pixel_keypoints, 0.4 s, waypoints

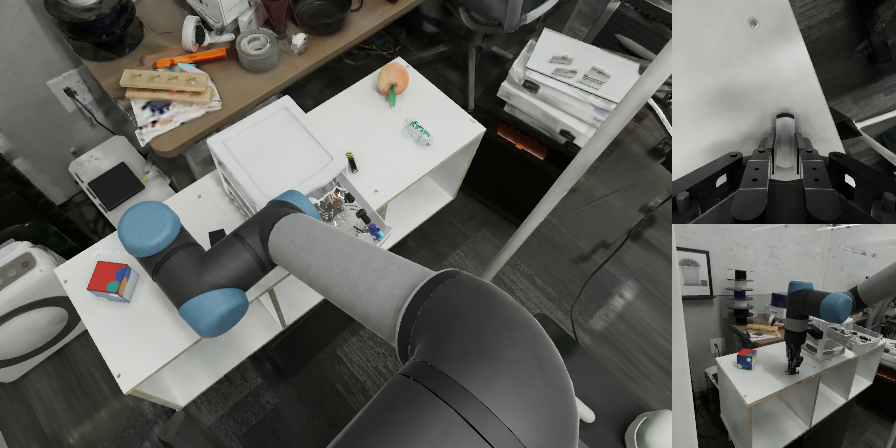R -243 136 853, 0 46 89, 28 85 -44, 16. Camera 844, 0 -46 -89

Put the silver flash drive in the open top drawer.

R346564465364594466366610474
